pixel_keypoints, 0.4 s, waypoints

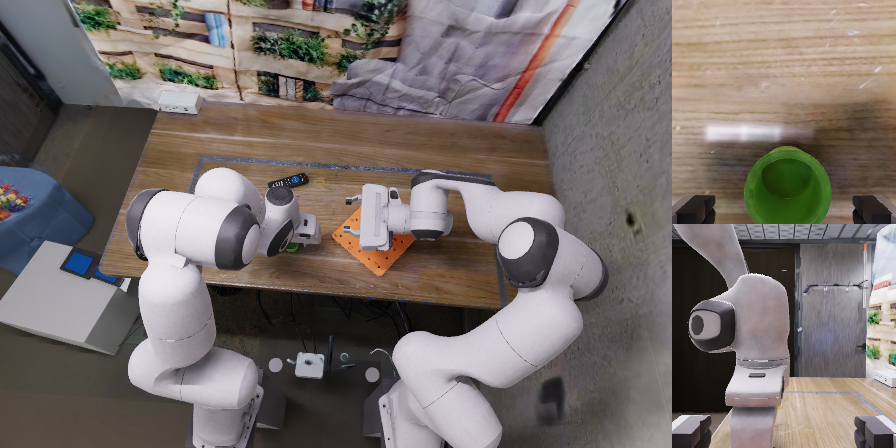R 35 -25 1181, -100 -7 2, 7 -88 46, 78. L -146 57 1295, -2 46 89, 100 7 -2, 75. Camera 1222, 2 -47 -88

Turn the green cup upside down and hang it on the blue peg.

R554491500 L451502510471530509439526509
